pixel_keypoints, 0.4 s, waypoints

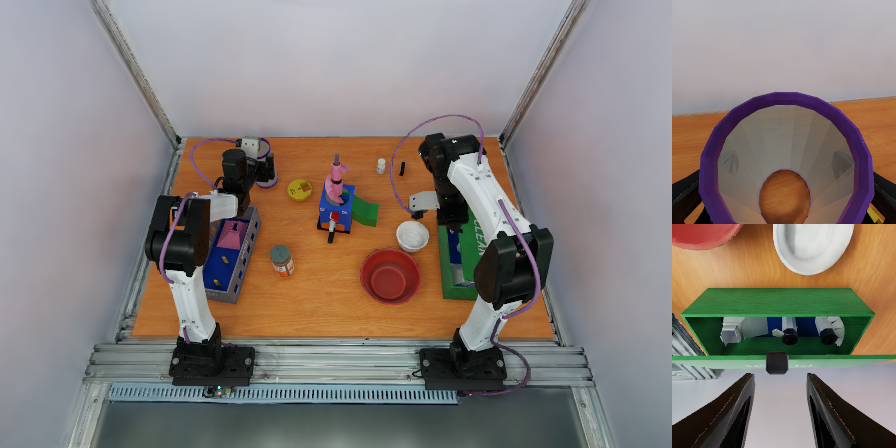R 287 -13 894, 33 49 81, 8 -87 49, 38. L -229 -203 1090, 15 -63 76, 99 12 -10, 74. Camera 966, -1 -51 -86

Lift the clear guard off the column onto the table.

R613451500617506502615479498 L410437511436408513409404512
